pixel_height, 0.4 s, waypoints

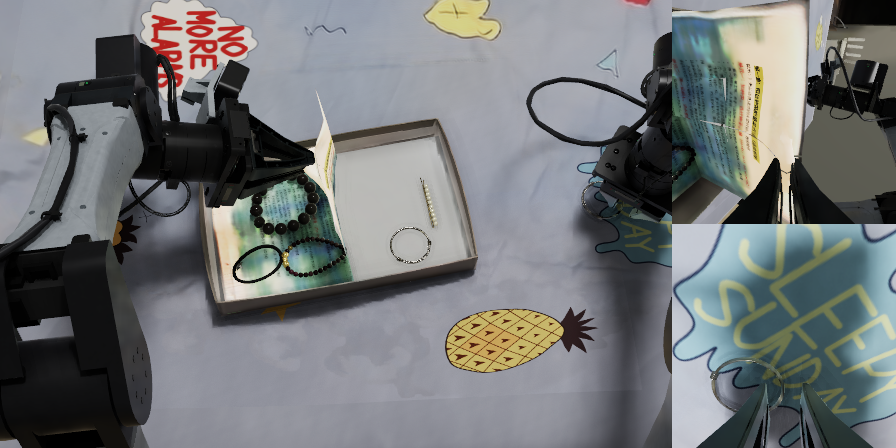R 292 835 397, -1 100 6, 84 4 -55, 23. L -71 711 393, 90 42 13, 40 -91 13, 8. Camera 1122, -4 91 41, 100 5 0

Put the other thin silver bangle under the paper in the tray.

R622208274497499500501 L299160411500500500494
